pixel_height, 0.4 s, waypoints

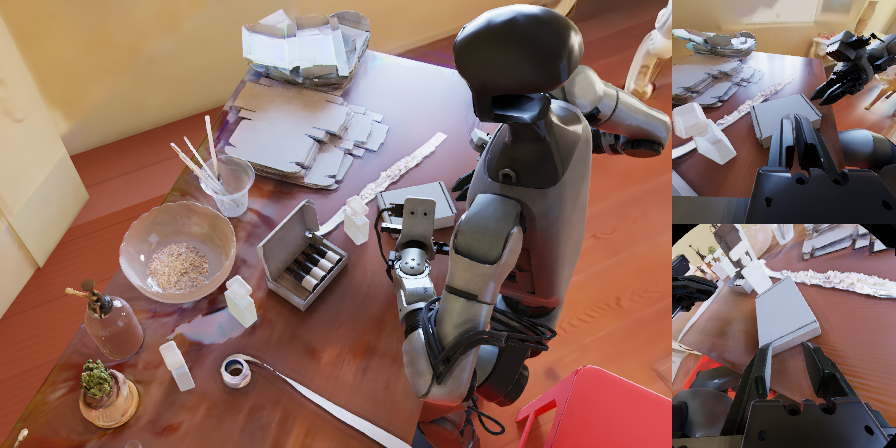R 230 972 775, -85 46 -26, -2 47 88, 33. L 143 914 682, 18 30 94, 98 -4 -18, 4. Camera 1005, 0 81 59, 100 0 0

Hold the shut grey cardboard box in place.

R459193033500500500499 L436226064490503504499
